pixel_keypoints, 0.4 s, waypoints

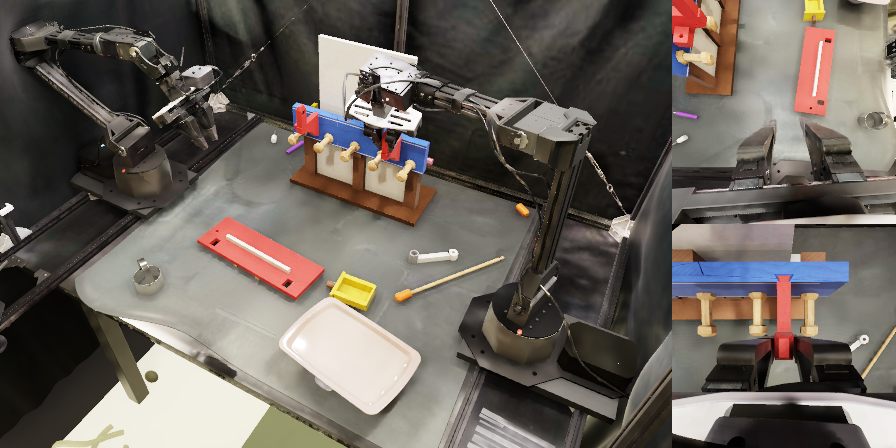R 106 -161 1104, 19 47 86, 87 33 -37, 14. L -279 -183 1157, 52 77 38, -40 61 -69, 30. Camera 855, 0 -74 -68

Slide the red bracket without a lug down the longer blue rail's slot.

R543336505545391502554395507 L339305500366385498381366502
